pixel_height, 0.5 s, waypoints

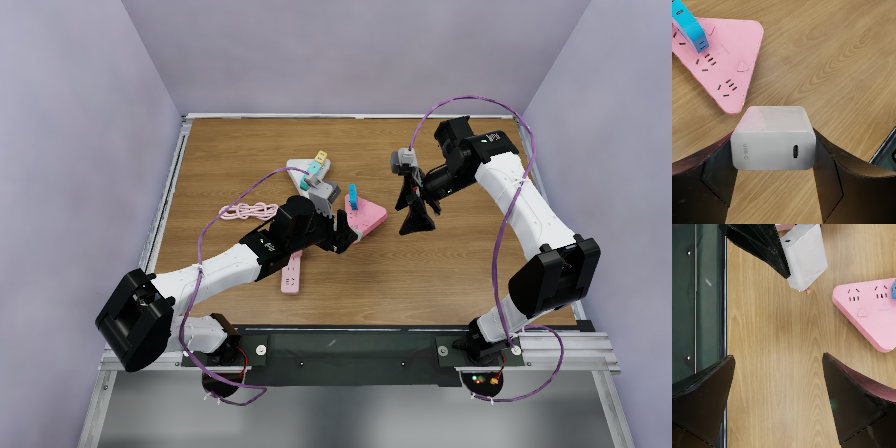R 141 711 402, -80 58 -15, 0 25 97, 70. L 20 790 409, 71 43 56, 71 -39 -59, 53. Camera 940, 0 88 48, 100 0 0

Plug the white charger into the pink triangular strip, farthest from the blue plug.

R402221215497500495501 L344225136473463525459
